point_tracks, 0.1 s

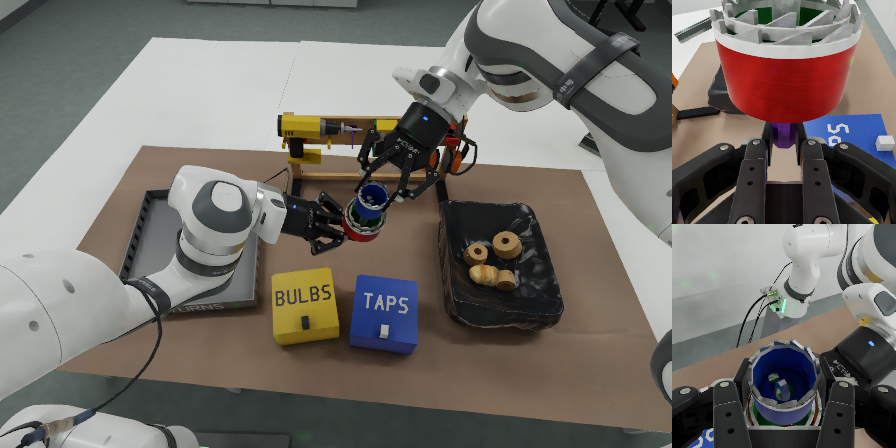R 62 -44 579, -56 80 19, -79 -59 17, 52. L 35 16 714, 88 24 40, -5 90 -43, 22. Camera 866, -1 -58 -81
0: (415.9, 137.3, 0.556)
1: (390.1, 210.4, 0.573)
2: (355.6, 185.5, 0.585)
10: (299.5, 217.6, 0.666)
11: (352.6, 241.1, 0.705)
12: (353.1, 222.7, 0.723)

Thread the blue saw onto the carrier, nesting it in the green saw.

0: (414.0, 143.6, 0.568)
1: (378.8, 207.8, 0.589)
2: (363.7, 196.6, 0.594)
10: (299.5, 217.5, 0.666)
11: (352.7, 236.2, 0.710)
12: (353.0, 227.4, 0.718)
